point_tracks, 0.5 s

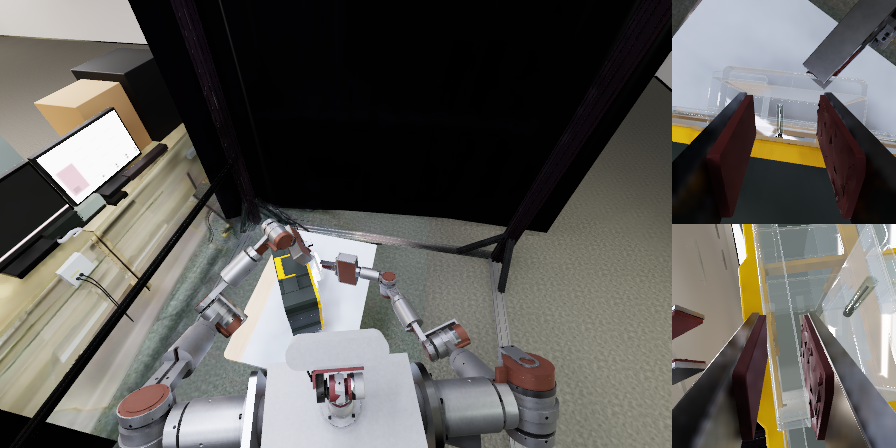R -57 181 1327, -94 -15 30, 8 77 64, 15. L -113 132 1280, 40 40 82, 43 71 -56, 29. Camera 1387, -3 -67 -74
0: (348.7, 269.6, 1.291)
1: (322.8, 261.6, 1.316)
2: (323.6, 266.9, 1.339)
10: (295.9, 244.8, 1.181)
11: (312.2, 258.7, 1.266)
12: (307.8, 250.1, 1.294)

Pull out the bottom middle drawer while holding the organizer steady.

0: (342.1, 271.6, 1.286)
1: (316.3, 263.9, 1.312)
2: (317.1, 268.5, 1.331)
10: (286.8, 250.1, 1.175)
11: (305.8, 260.9, 1.260)
12: (302.8, 254.9, 1.280)
